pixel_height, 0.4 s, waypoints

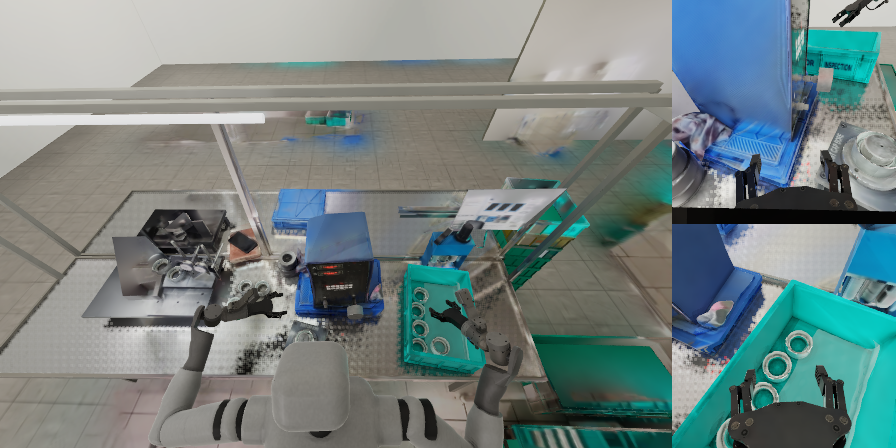R 384 967 411, -31 57 76, 93 0 38, 72. L -242 987 438, 89 33 32, 33 2 -94, 72. Camera 1168, -2 75 66, 100 2 0

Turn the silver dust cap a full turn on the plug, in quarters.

L298310175496533543500
